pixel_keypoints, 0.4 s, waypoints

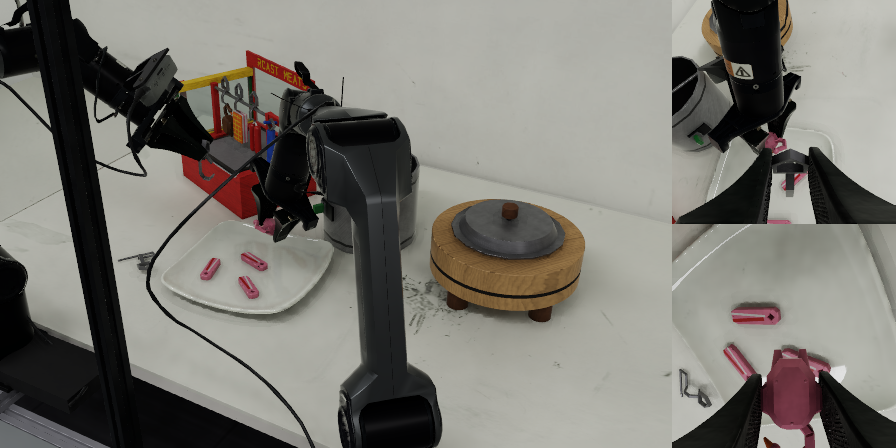R -95 3 1191, -25 70 67, 61 65 -45, 32. L -188 -110 1072, 77 56 30, -21 67 -71, 21. Camera 711, 0 -87 -50

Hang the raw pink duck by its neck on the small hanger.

R463401478430478470433493480 L291302500362388507367375492
